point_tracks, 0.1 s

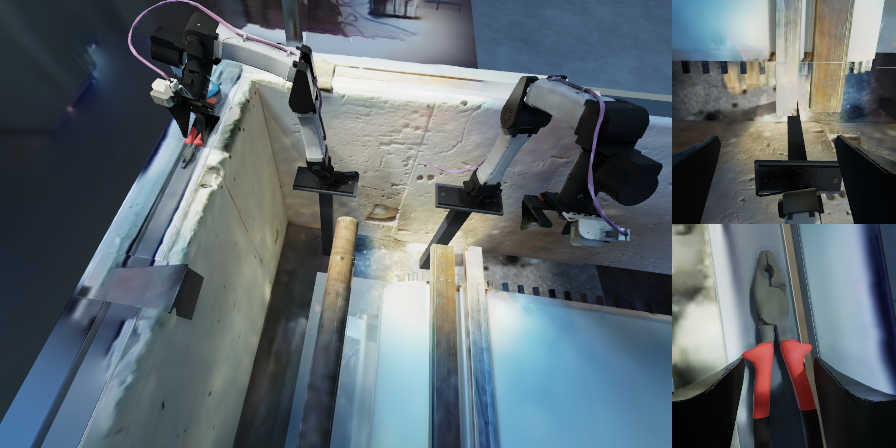R -365 -227 824, -29 94 20, -95 -31 6, 52. L 463 13 706, -6 82 56, -99 -11 6, 87. Camera 1549, 1 -48 -88
0: (203.9, 88.2, 0.800)
1: (207.3, 139.9, 0.821)
2: (181.4, 131.7, 0.826)
10: (571.5, 180.9, 0.639)
11: (520.9, 227.0, 0.710)
12: (570.9, 232.6, 0.703)

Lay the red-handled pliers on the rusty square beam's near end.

0: (204.9, 81.5, 0.779)
1: (197.6, 131.6, 0.793)
2: (186.0, 127.6, 0.793)
